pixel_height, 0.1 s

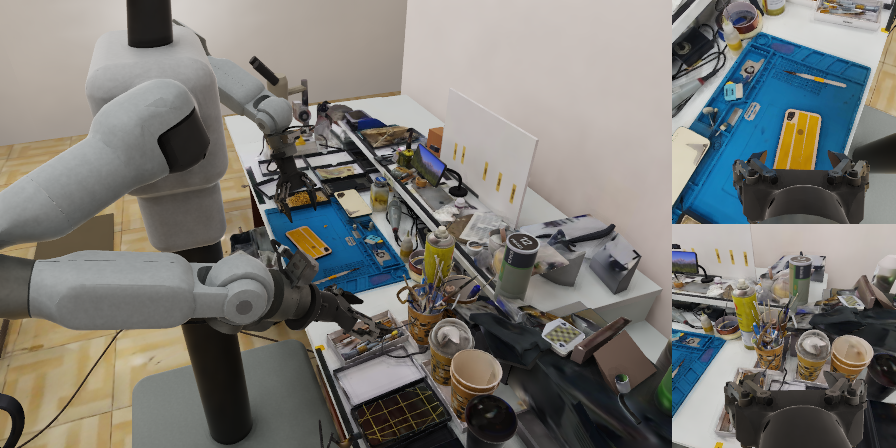R 69 644 636, 67 60 43, 55 -2 -83, 89. L -96 760 1146, 29 90 -32, -72 -2 -70, 89. Camera 852, 0 57 82, 100 1 0

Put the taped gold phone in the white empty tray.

L304220074510512506500
